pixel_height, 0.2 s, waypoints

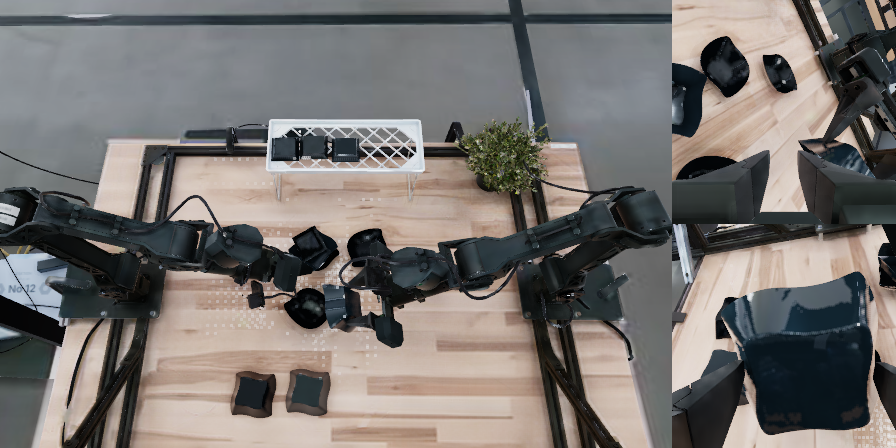R 30 867 229, -81 57 -12, -2 18 98, 69. L -60 861 297, 82 57 8, 53 -71 -46, 21. Camera 1049, 0 91 41, 100 0 0

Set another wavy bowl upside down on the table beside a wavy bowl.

R350335142492501464487 L292270145524513533501
